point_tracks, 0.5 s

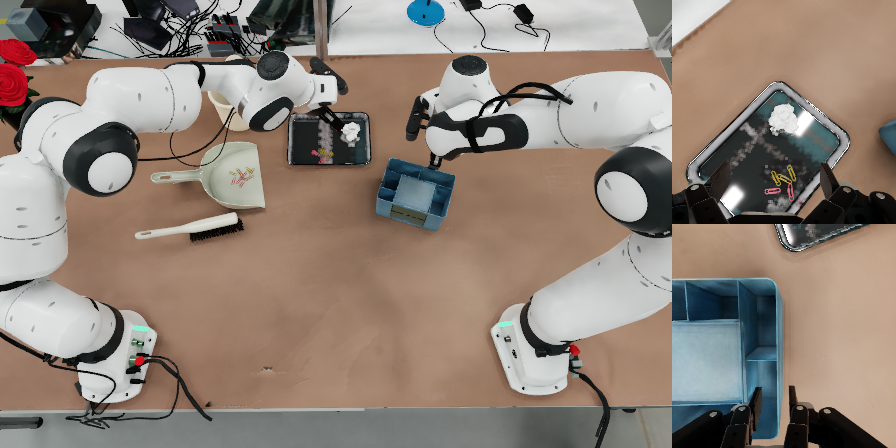R 271 -172 1178, 0 41 91, 31 -87 39, 30. L -20 -303 1215, 31 8 95, 67 68 -28, 89. Camera 1141, 0 -41 -91
0: (444.0, 135.6, 1.069)
1: (432.0, 169.0, 1.169)
2: (435.9, 154.4, 1.188)
10: (313.8, 102.7, 1.101)
11: (342.0, 129.3, 1.199)
12: (316.5, 105.9, 1.230)

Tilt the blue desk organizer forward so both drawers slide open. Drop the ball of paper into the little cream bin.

0: (444.0, 135.6, 1.069)
1: (431.9, 169.1, 1.168)
2: (435.9, 154.3, 1.188)
10: (328.1, 107.4, 1.155)
11: (354.3, 131.5, 1.253)
12: (329.4, 108.9, 1.283)
